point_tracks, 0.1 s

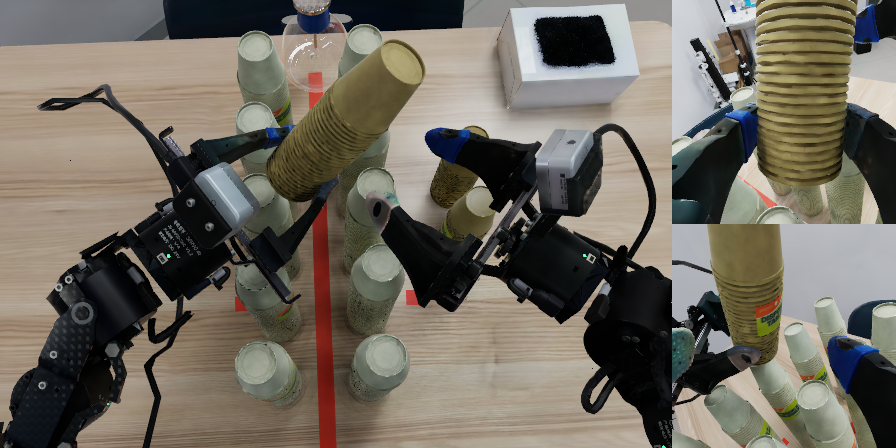R 53 -43 488, -80 -58 18, 55 -56 62, 85. L -20 -54 527, 78 -59 24, 61 79 -3, 45. Camera 818, 0 -31 -95
0: (542.4, 260.3, 0.467)
1: (370.4, 204.4, 0.456)
2: (437.2, 133.6, 0.521)
10: (189.0, 245.5, 0.498)
11: (336.0, 189.2, 0.526)
12: (287.6, 126.1, 0.527)

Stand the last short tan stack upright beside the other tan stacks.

0: (541.3, 255.9, 0.460)
1: (365.2, 202.8, 0.448)
2: (433.1, 127.9, 0.512)
10: (189.0, 242.6, 0.498)
11: (334.1, 183.1, 0.525)
12: (289.2, 125.0, 0.526)
